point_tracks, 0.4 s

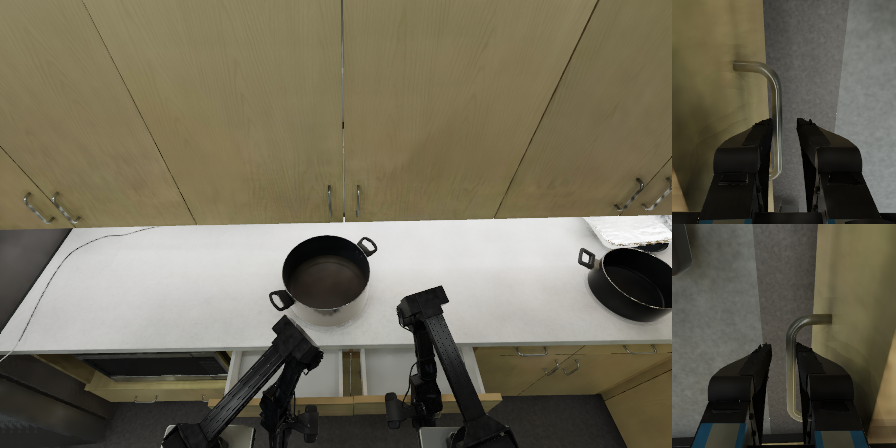R 259 613 1038, 2 64 77, -1 -77 64, 18. L -164 625 1042, 4 52 85, 1 85 -52, 18. Camera 1077, -3 -67 -74
0: (425.8, 411.6, 0.946)
1: (419.7, 426.6, 1.026)
2: (417.6, 412.5, 1.051)
10: (276.5, 422.2, 0.939)
11: (283.4, 429.6, 1.032)
12: (284.3, 415.6, 1.052)

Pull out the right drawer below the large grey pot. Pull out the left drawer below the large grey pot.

0: (425.5, 405.8, 0.954)
1: (420.1, 425.2, 1.029)
2: (416.2, 397.0, 1.075)
10: (276.5, 413.4, 0.955)
11: (283.0, 422.9, 1.046)
12: (284.4, 402.5, 1.073)
